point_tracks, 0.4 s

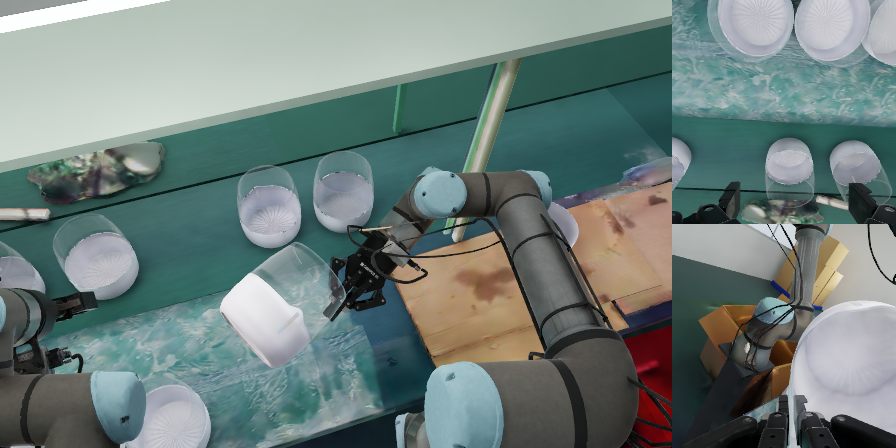R -8 161 1004, -65 76 -4, -75 -64 -18, 7. L -448 145 880, -17 14 98, -94 29 -20, 88. Camera 1239, 0 -57 -82
0: (374.0, 262.0, 1.009)
1: (337.2, 316.9, 1.007)
2: (326.0, 307.6, 1.002)
10: (27.3, 316.7, 0.763)
11: (20.5, 325.6, 0.869)
12: (90.4, 303.8, 0.891)

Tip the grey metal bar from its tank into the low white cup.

0: (364.2, 272.7, 0.996)
1: (327.3, 328.1, 0.996)
2: (318.8, 321.8, 0.991)
